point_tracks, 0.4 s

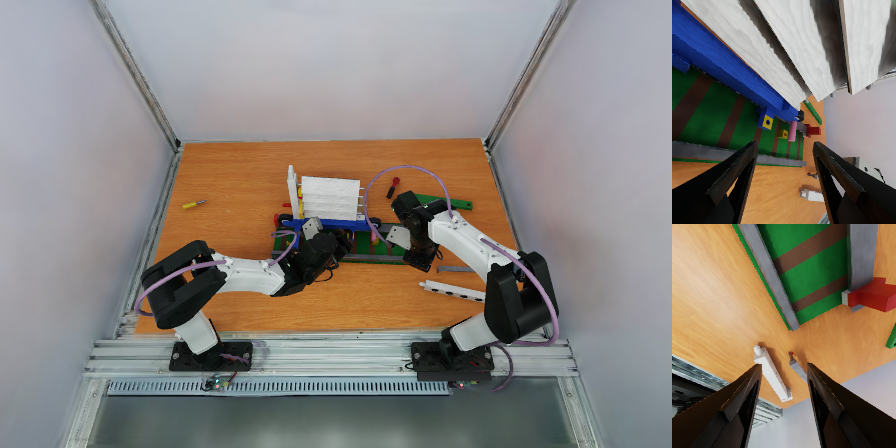R 234 93 941, 21 42 88, 46 -84 29, 46. L 15 41 955, 47 -39 79, 61 -50 -62, 58. Camera 944, 0 -52 -85
0: (422.6, 241.7, 0.835)
1: (417.6, 269.0, 0.932)
2: (427.0, 247.9, 0.951)
10: (319.1, 259.8, 0.861)
11: (350.4, 232.2, 0.931)
12: (332.9, 245.7, 0.979)

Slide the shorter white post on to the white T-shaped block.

0: (420.7, 253.7, 0.846)
1: (424.7, 284.4, 0.928)
2: (429.1, 262.4, 0.955)
10: (322.0, 261.8, 0.861)
11: (354.3, 234.3, 0.929)
12: (336.7, 247.3, 0.979)
